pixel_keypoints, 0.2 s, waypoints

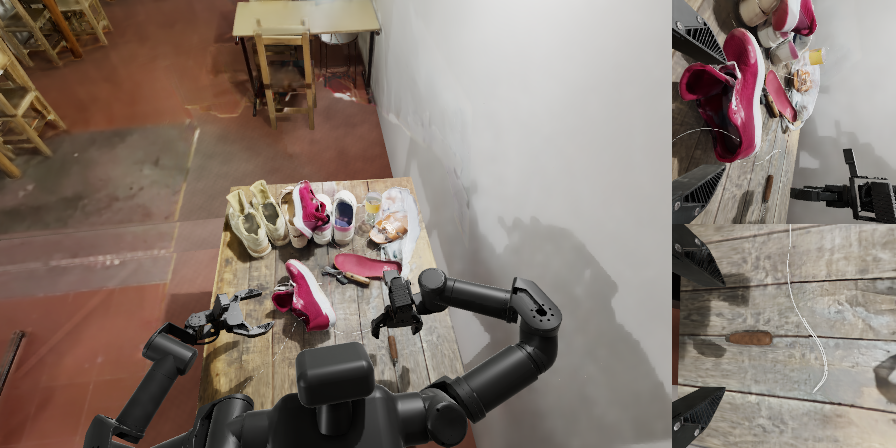R 193 359 1196, 3 68 73, 99 -10 5, 108. L -204 266 1200, 84 -14 53, 44 73 -52, 108. Camera 1292, -2 -57 -82

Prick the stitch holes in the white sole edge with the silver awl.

done
